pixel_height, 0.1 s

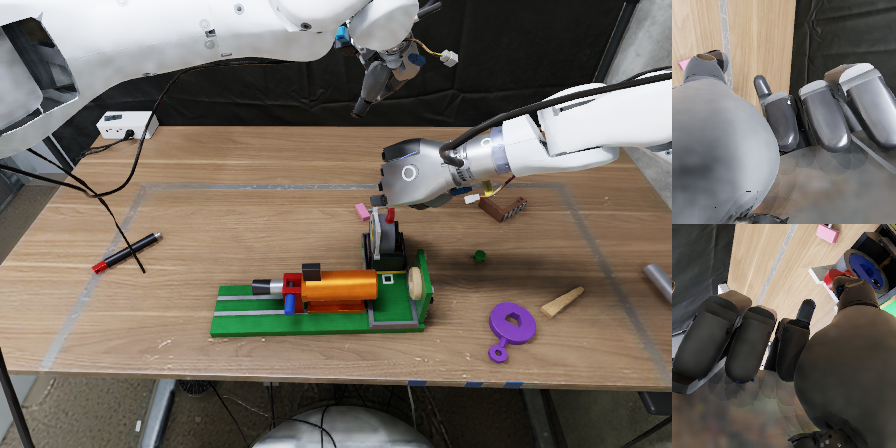R 98 452 461, 2 75 66, 98 11 -16, 26, tips -56 -147 227, -53 -180 226, -27 -140 130, -8 -146 121, 9 -152 116. L 36 344 575, -59 76 28, 46 2 89, 32, tips -60 151 218, -61 193 218, -28 152 127, -8 158 118, 9 162 111. Camera 642, -1 74 67, 100 2 0

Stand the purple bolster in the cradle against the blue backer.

R416214172497532503514t498504501i498495501 L361106298500500500502t500500500i500499500m500500500r500500500
